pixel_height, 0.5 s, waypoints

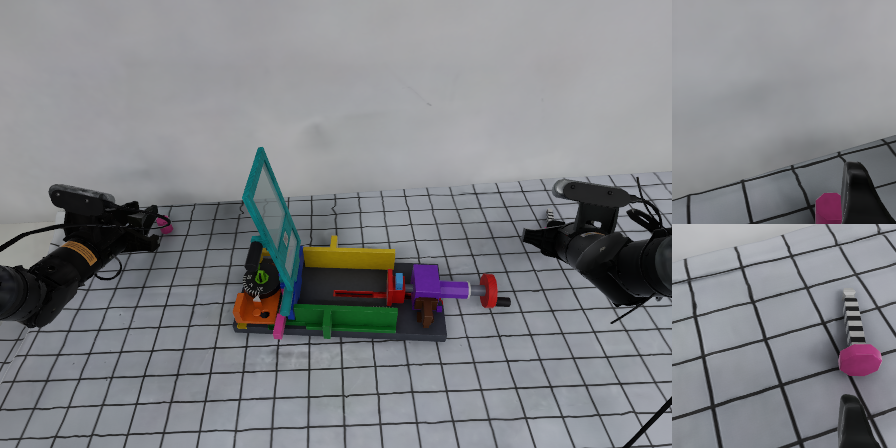R 349 510 448, 23 61 76, 96 0 -29, 31. L -340 475 493, 23 27 94, 96 7 -26, 28. Camera 577, -3 72 69, 100 4 0

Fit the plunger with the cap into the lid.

R563239061498500501501 L139235058500501494501
